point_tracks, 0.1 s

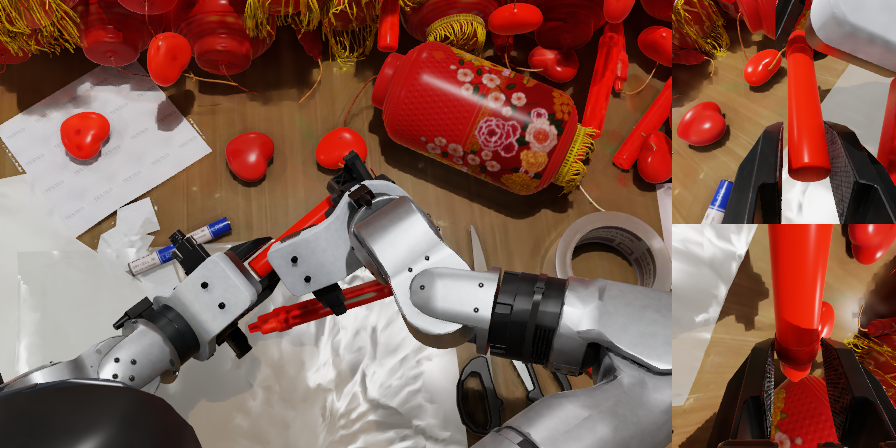R 11 -26 743, -21 -25 94, -52 -79 -33, 25. L -55 28 718, 64 -52 56, 64 76 -3, 20. Camera 751, -1 -32 -95
0: (383.4, 229.6, 0.630)
1: (360.8, 214.9, 0.751)
2: (335.7, 175.6, 0.736)
10: (171.0, 337.3, 0.650)
11: (288.7, 273.1, 0.717)
12: (259.3, 238.2, 0.718)

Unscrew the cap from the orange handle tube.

0: (370.4, 218.9, 0.628)
1: (349.8, 208.5, 0.747)
2: (337.4, 191.0, 0.743)
10: (177.9, 346.1, 0.652)
11: (281.1, 265.4, 0.721)
12: (267.4, 247.6, 0.717)
